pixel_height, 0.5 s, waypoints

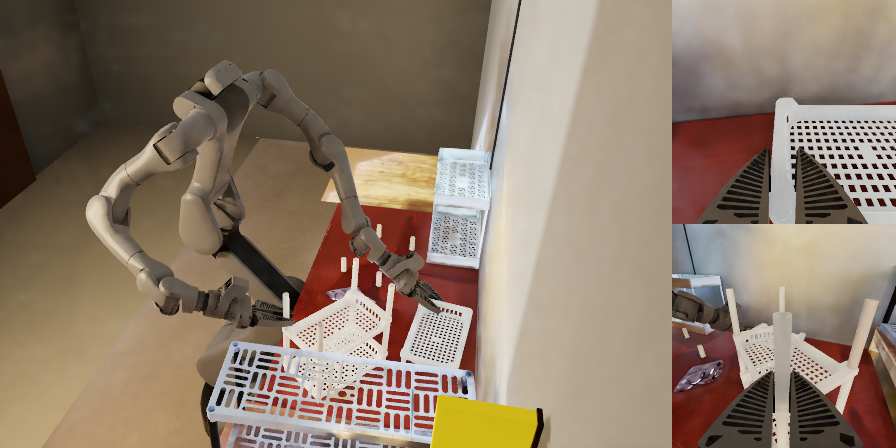R -135 1171 1238, 91 39 15, 16 0 -99, 20. L 344 1353 1491, 75 61 -27, -34 0 -94, 33. Camera 1398, 0 56 83, 100 0 0

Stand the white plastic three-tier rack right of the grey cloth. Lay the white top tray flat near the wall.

R288321219500500501480 L437309030500501499467
